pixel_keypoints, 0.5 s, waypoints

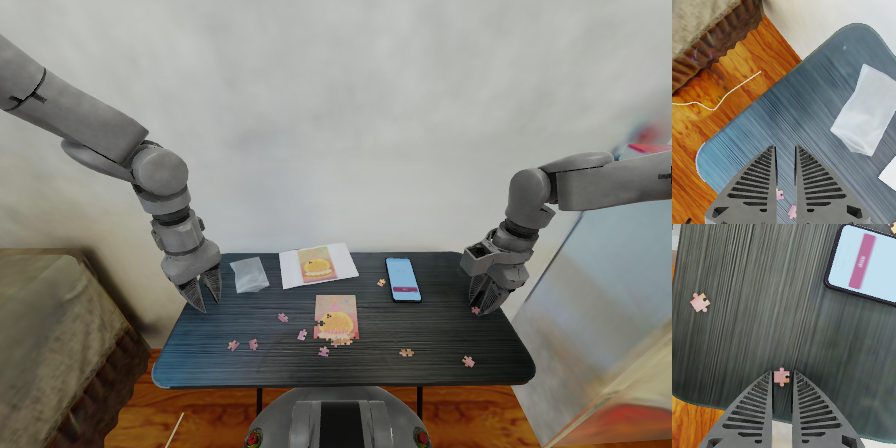R 354 204 674, -2 81 59, -25 -58 78, 24. L -292 178 622, -2 80 59, 63 -45 63, 24. Base. Camera 576, 1 -81 -59

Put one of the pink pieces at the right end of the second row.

R659574502649636498636612506 L358560500381608497365624504 B500500500
